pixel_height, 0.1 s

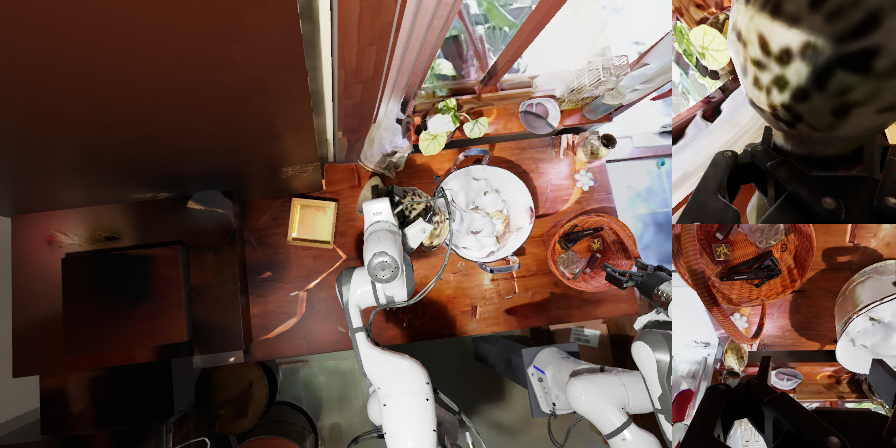R 776 1175 39, -9 88 47, -99 -4 -11, 89. L 129 1175 216, 9 81 57, -53 53 -67, 81. Camera 1401, 0 99 13, 100 0 0

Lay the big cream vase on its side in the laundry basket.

L396204232501489486461
